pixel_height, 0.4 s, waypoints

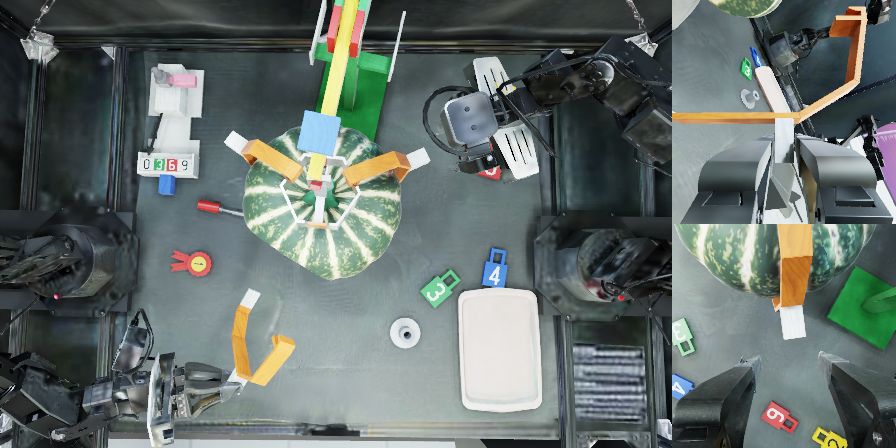R 157 601 160, -48 86 -14, -31 -2 95, 46. L -151 668 -176, 96 23 16, 27 -87 -41, 14. Camera 853, 0 100 9, 100 0 0

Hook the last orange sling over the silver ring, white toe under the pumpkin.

R450148253500500500501 L284356234460468463486
